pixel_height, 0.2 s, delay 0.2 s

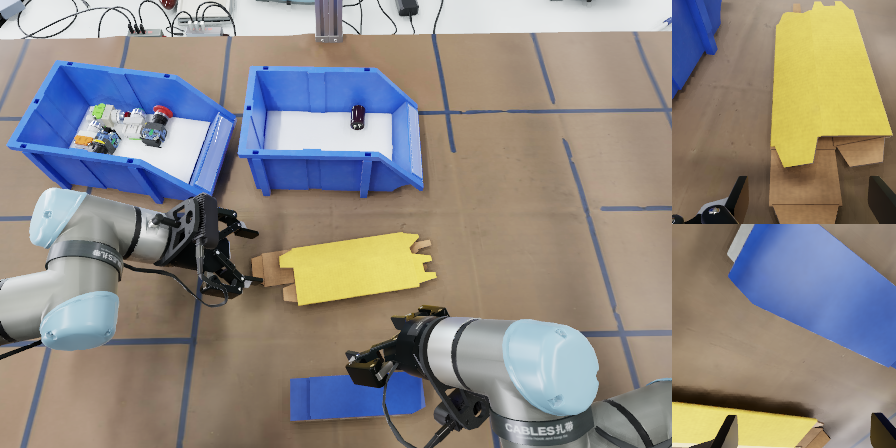R 53 668 138, -45 86 25, -77 -22 -60, 88. L -132 714 284, 70 70 11, 15 0 -99, 83. Camera 771, 0 90 44, 100 0 0

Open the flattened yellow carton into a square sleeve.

R369322117490543519500 L258258057500500500501
